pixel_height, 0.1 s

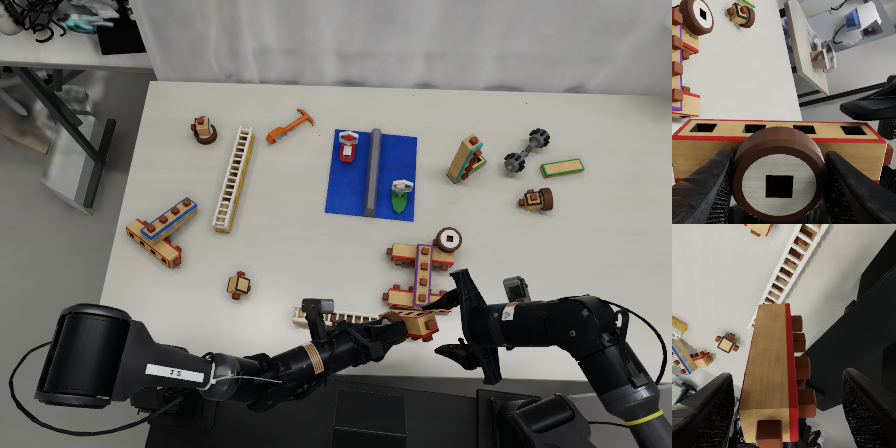R 172 716 136, -57 82 12, 30 34 -89, 62. L 99 751 142, 88 26 40, 37 -90 -24, 51. Camera 950, 2 92 39, 100 -2 0

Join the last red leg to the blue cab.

R437326240502499502501 L389328198500500500459
